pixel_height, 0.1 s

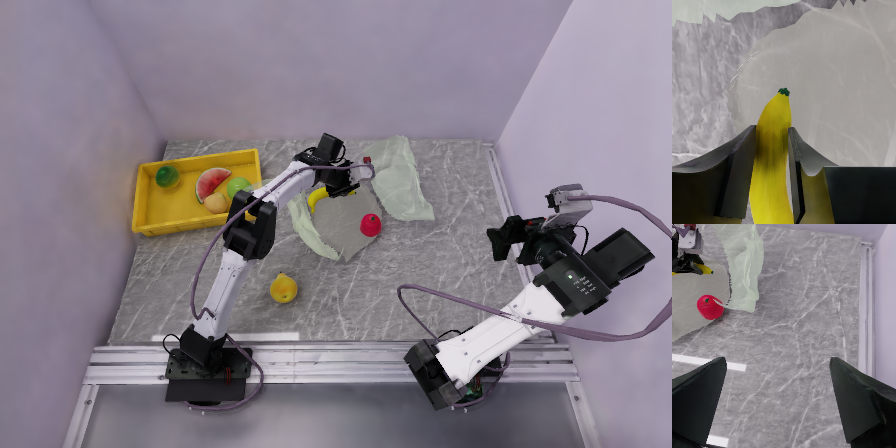R 355 608 366, -16 31 94, 98 -2 18, 84. L 39 918 694, 60 75 29, 15 25 -96, 26. Camera 952, 1 85 52, 100 -1 0

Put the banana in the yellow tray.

R514228345500500500501 L346182073503499498492
